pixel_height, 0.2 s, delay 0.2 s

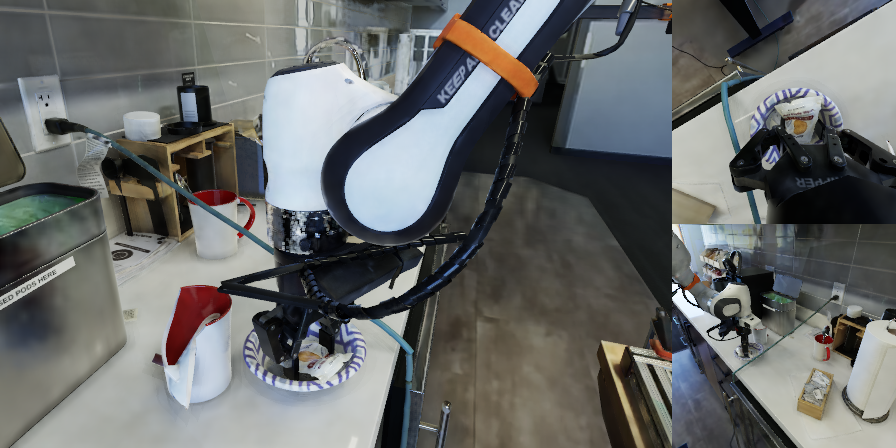R -21 375 433, 2 100 0, -72 1 -70, 54. Camera 397, 1 40 92, 100 -3 0

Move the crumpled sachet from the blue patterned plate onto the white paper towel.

R312354032500500502459
